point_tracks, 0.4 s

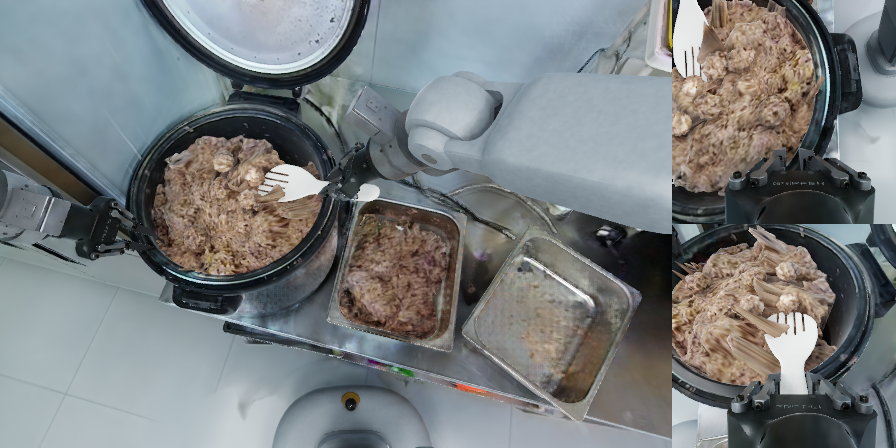R -19 -68 652, -49 14 86, 40 -84 37, 31. L -314 30 623, 31 23 92, -24 96 -16, 16. Camera 876, 0 -40 -91
0: (362.7, 167.6, 0.549)
1: (319.4, 197.5, 0.642)
2: (331.1, 174.8, 0.661)
10: (86.8, 225.1, 0.513)
11: (149.2, 251.5, 0.620)
12: (155.9, 231.2, 0.626)

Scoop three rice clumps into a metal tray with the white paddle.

0: (359.2, 168.4, 0.553)
1: (319.4, 190.6, 0.652)
2: (324.0, 181.7, 0.659)
10: (88.0, 226.9, 0.516)
11: (149.8, 253.4, 0.623)
12: (156.6, 233.0, 0.629)
